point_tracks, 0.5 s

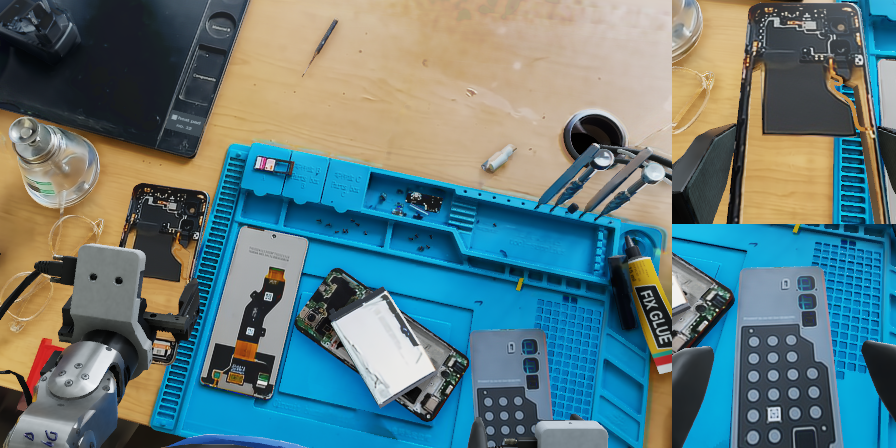R 168 177 648, -1 -55 84, 100 0 1, 81. L -172 53 684, 10 -49 86, 99 14 -4, 75. Camera 721, 0 -29 -96
0: (563.8, 551.5, 0.548)
1: (470.3, 425.8, 0.648)
2: (585.0, 425.6, 0.649)
10: (100.9, 367.0, 0.580)
11: (200.6, 288.6, 0.682)
12: (99.8, 274.1, 0.686)

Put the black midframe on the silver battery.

0: (563.6, 551.5, 0.548)
1: (469.9, 425.8, 0.648)
2: (585.2, 425.7, 0.649)
10: (193.2, 383.5, 0.561)
11: (310.9, 334.5, 0.651)
12: (236.1, 280.3, 0.665)
